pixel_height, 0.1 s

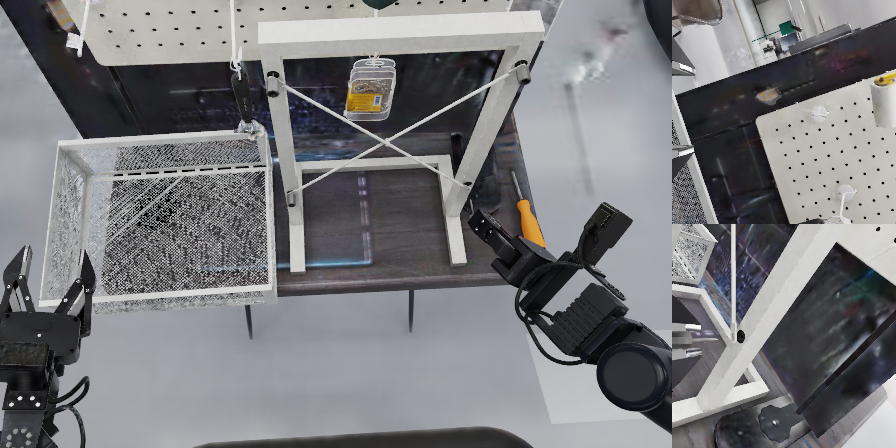R 217 778 345, -43 40 81, 71 70 3, 13. L -336 646 241, -5 1 100, 94 34 5, 54. Camera 925, 0 91 41, 100 0 0

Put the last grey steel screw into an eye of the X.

R482219150501500500487 L055259280500500500501
